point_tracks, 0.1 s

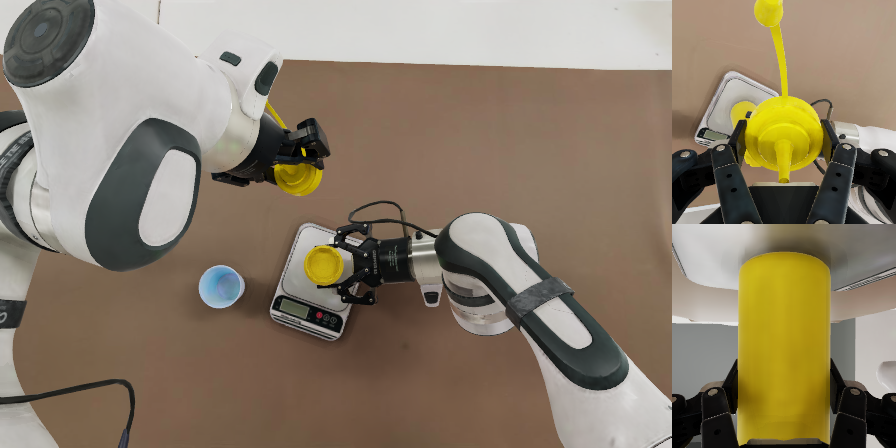R -27 76 757, -93 11 34, 7 99 -14, 64. L -52 -73 569, 35 12 93, 91 -27 -31, 63. Camera 872, 2 -14 -99
0: (386.9, 261.3, 0.716)
1: (319.4, 243.3, 0.763)
2: (322.4, 290.9, 0.751)
10: (248.2, 143.3, 0.457)
11: (324.8, 159.6, 0.556)
12: (269.8, 179.0, 0.582)

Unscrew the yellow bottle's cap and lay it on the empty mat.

0: (386.4, 261.4, 0.716)
1: (318.7, 236.9, 0.765)
2: (322.6, 297.7, 0.750)
10: (248.0, 143.1, 0.457)
11: (310.6, 164.4, 0.563)
12: (282.7, 174.3, 0.576)
